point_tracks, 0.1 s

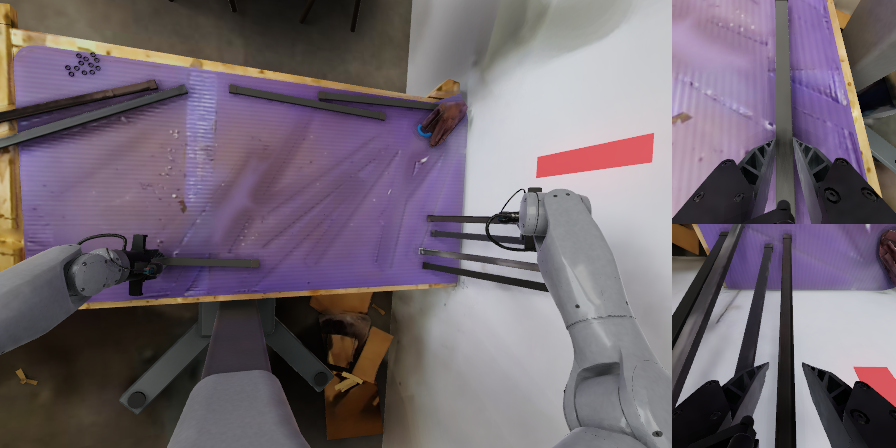R 468 -7 812, 36 2 93, 6 -100 0, 39. L -452 97 853, 14 2 99, -7 100 -1, 20. Camera 967, 28 2 -96
0: (536.4, 219.4, 0.700)
1: (525.3, 232.9, 0.812)
2: (526.8, 209.1, 0.812)
10: (125.5, 266.8, 0.734)
11: (160.9, 269.2, 0.853)
12: (162.0, 253.9, 0.853)

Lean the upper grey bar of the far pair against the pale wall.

0: (537.1, 219.5, 0.697)
1: (526.1, 233.1, 0.809)
2: (527.6, 208.9, 0.809)
10: (124.9, 266.3, 0.731)
11: (161.0, 264.9, 0.849)
12: (161.5, 257.2, 0.849)
